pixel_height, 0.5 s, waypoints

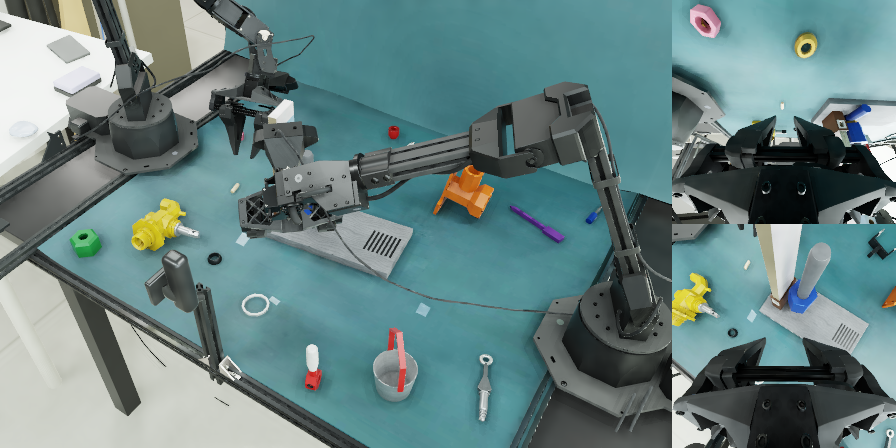R -73 698 748, -7 81 59, 99 -1 12, 64. L -173 727 982, -16 86 -48, 94 -2 -35, 29. Camera 796, 0 69 73, 100 0 0

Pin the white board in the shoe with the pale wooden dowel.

R291221098500500500501 L242158050501501502501
